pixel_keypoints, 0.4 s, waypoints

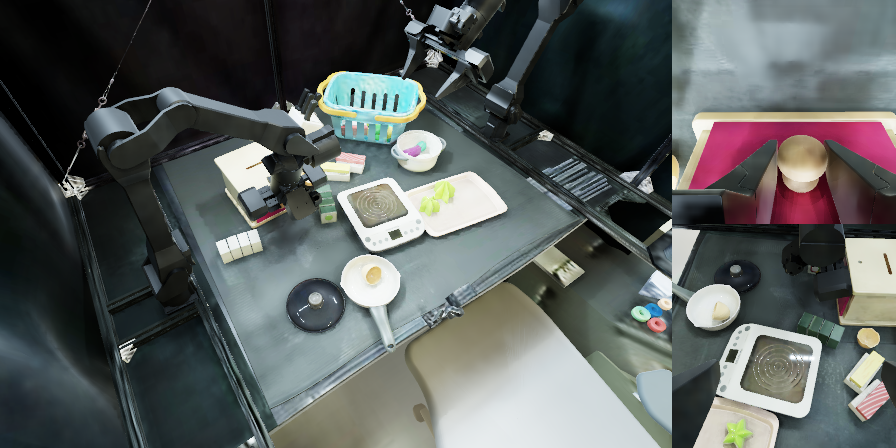R 167 -270 721, -59 77 22, -61 -61 51, 86. L -123 -48 845, -20 37 91, -82 45 -36, 21. Camera 683, 0 -63 -78

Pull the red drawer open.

R628209500 L466458456453499463467489461
